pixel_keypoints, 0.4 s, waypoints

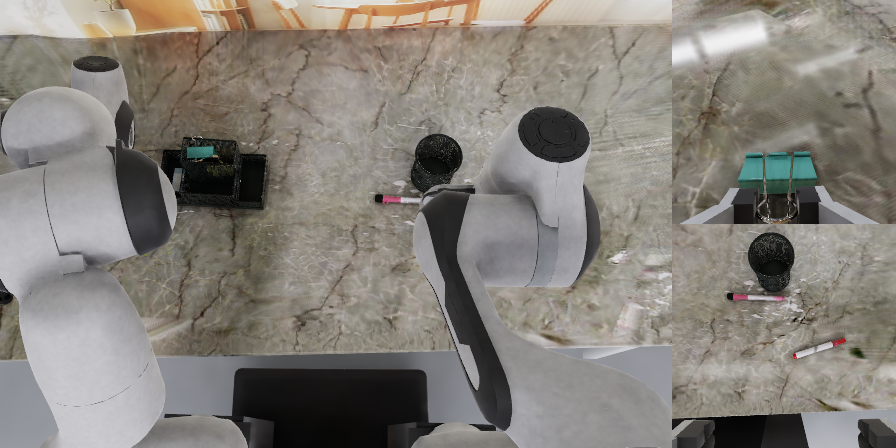R 213 1 862, 0 32 95, 100 1 0, 78. L -429 -62 1165, -17 69 71, -92 -36 13, 19. Camera 1126, 0 -32 -95

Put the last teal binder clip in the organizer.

L265347426271423435277432431
